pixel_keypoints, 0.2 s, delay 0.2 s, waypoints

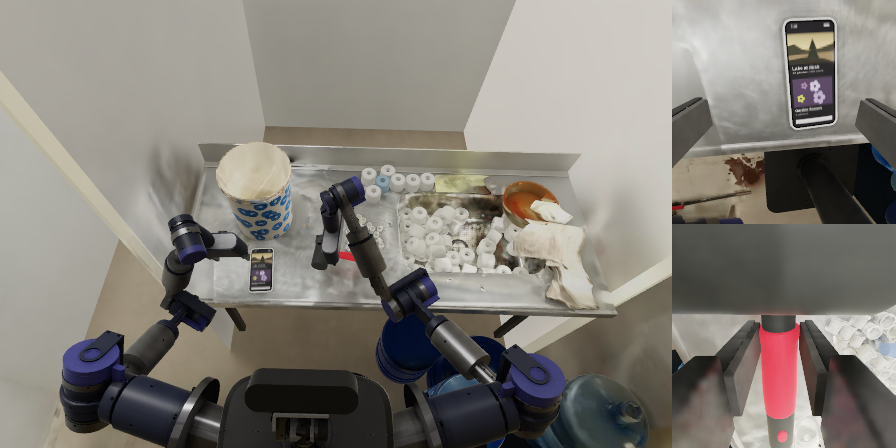R 1 91 1289, 7 48 87, 13 -87 47, 23. L -315 102 1220, 14 33 93, 99 -4 -13, 90. Camera 1377, 2 -52 -85

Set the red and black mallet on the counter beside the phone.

R492525492495553497495545489 L381534500415549500379550500
